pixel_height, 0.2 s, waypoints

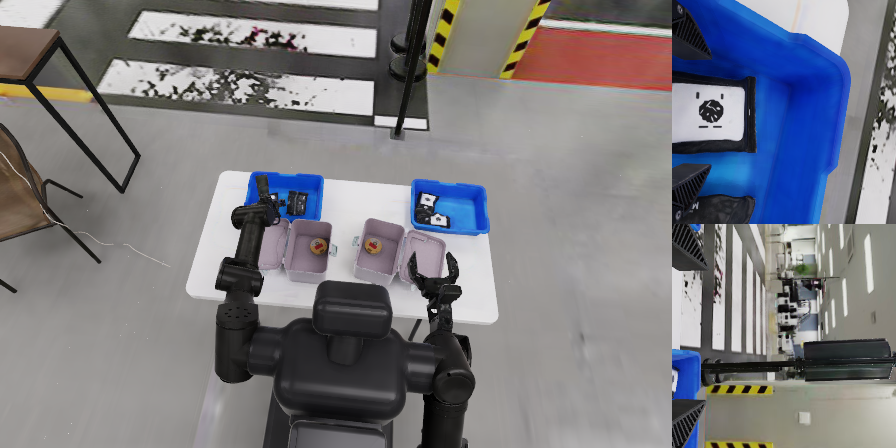R 327 1040 503, -1 -2 100, 100 4 1, 104. L -254 1308 835, -13 78 62, 98 0 20, 89. Camera 1343, 2 87 49, 100 -2 0

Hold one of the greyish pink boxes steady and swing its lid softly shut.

R425249298498494498500 L268201065500499498501
